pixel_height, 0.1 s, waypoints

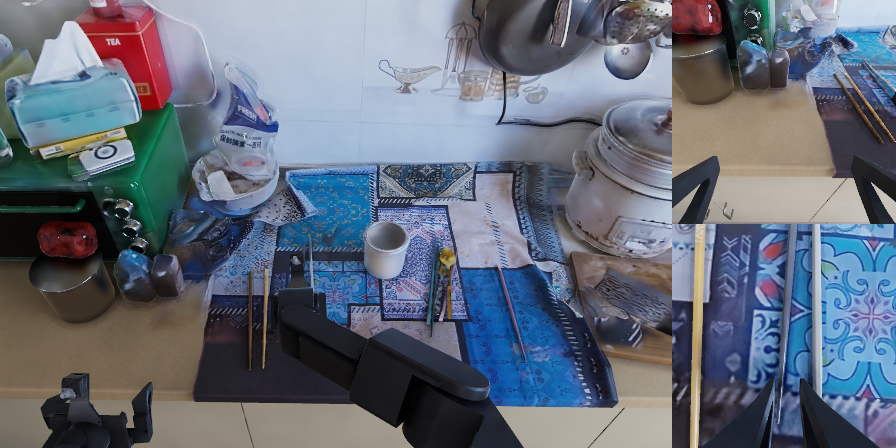R -66 853 586, -2 88 47, 100 0 6, 19. L -338 747 375, 2 35 93, 100 -2 -1, 100. Camera 872, 0 71 70, 100 -1 0

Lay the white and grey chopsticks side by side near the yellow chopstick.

R306293036517503501536 L117390126500500500499
